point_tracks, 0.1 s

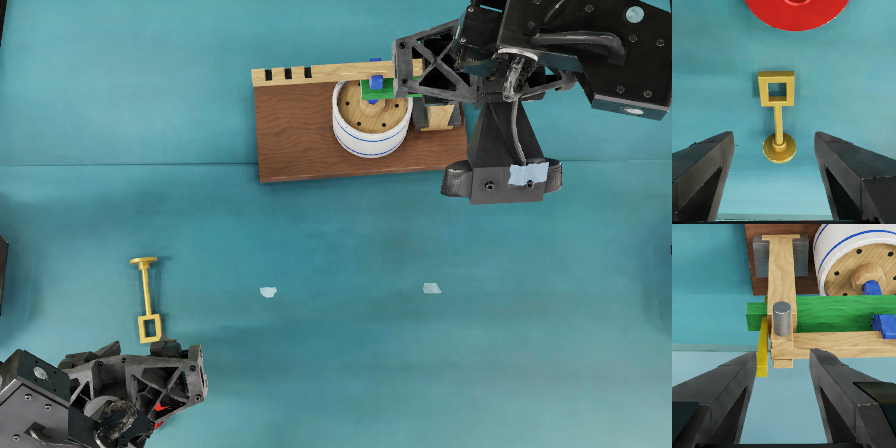R 122 -136 699, -2 -1 100, -100 5 -2, 25. L -203 130 767, -8 -24 97, -99 14 -5, 43. Camera 837, 0 -27 -96
0: (495.9, 51.6, 0.579)
1: (489.0, 79.1, 0.700)
2: (441.6, 81.2, 0.699)
10: (115.5, 404.7, 0.651)
11: (109.1, 354.1, 0.766)
12: (170.0, 345.2, 0.769)

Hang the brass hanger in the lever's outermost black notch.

0: (495.8, 51.6, 0.579)
1: (489.4, 79.1, 0.700)
2: (441.0, 81.2, 0.699)
10: (117.6, 400.6, 0.658)
11: (110.3, 351.0, 0.773)
12: (171.6, 342.0, 0.776)
